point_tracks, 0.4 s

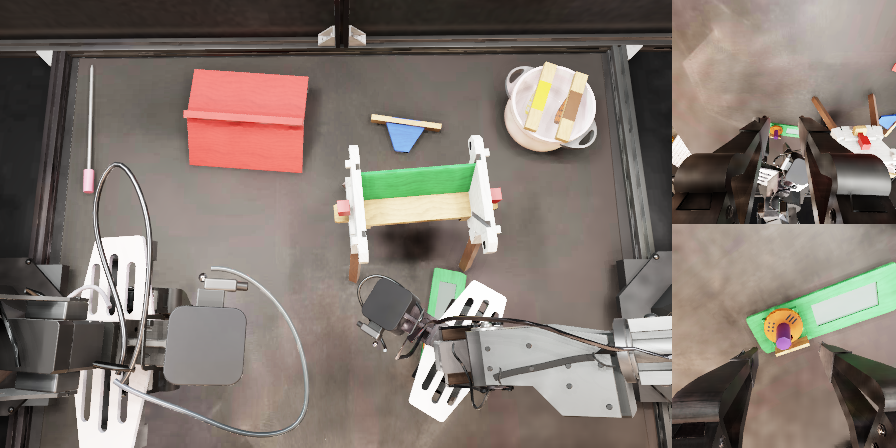R 137 157 629, 3 20 98, 50 -85 16, 46. L -135 102 452, 31 19 93, -1 -98 20, 21. Camera 705, -1 -20 -98
0: (465.0, 352.4, 0.512)
1: (431.6, 371.0, 0.624)
2: (456.1, 324.6, 0.635)
10: (84.9, 339.0, 0.341)
11: (189.3, 312.6, 0.457)
12: (186.9, 359.0, 0.448)

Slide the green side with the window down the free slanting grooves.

0: (466.4, 353.8, 0.506)
1: (431.1, 373.0, 0.618)
2: (456.0, 325.0, 0.629)
10: (85.1, 339.1, 0.341)
11: (189.3, 312.0, 0.457)
12: (186.9, 359.5, 0.448)
